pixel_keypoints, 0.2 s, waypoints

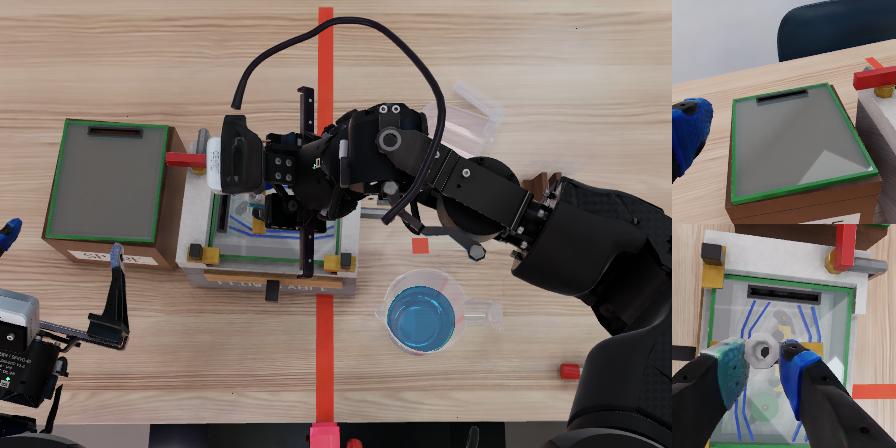R -76 -25 733, -58 13 80, 0 -99 17, 15. L -254 13 724, 23 -93 30, 97 26 4, 91. Camera 896, 0 -29 -96

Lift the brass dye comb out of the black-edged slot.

R531441481460481493460450487 L189706500288542500179499500
